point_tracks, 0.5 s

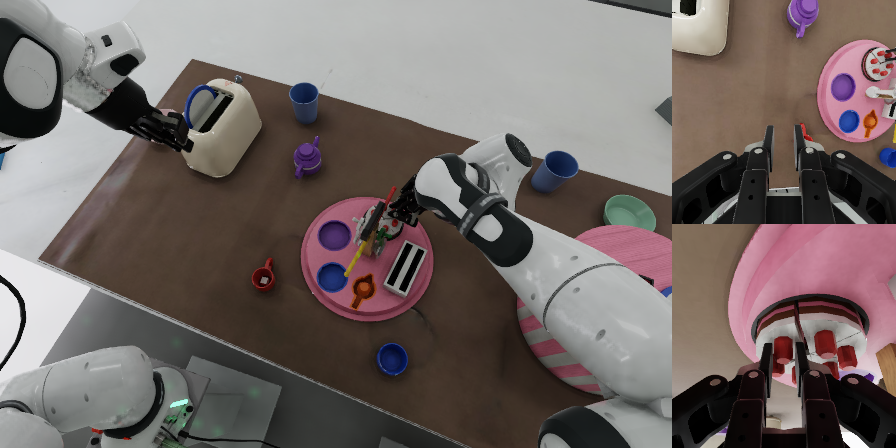R 144 -35 901, -48 26 84, -24 88 -42, 20. L -272 -140 640, 30 27 92, 93 14 -35, 21. Camera 859, -1 -43 -90
0: (427.3, 193.9, 0.801)
1: (395.4, 203.1, 0.910)
2: (392.5, 217.1, 0.893)
10: (124.5, 106.1, 0.530)
11: (190.5, 145.3, 0.633)
12: (172.5, 143.8, 0.647)

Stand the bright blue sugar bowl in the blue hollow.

0: (440.1, 197.9, 0.741)
1: (408.1, 209.5, 0.853)
2: (406.0, 224.7, 0.837)
10: (124.6, 106.2, 0.530)
11: (190.4, 145.4, 0.633)
12: (172.6, 143.9, 0.647)
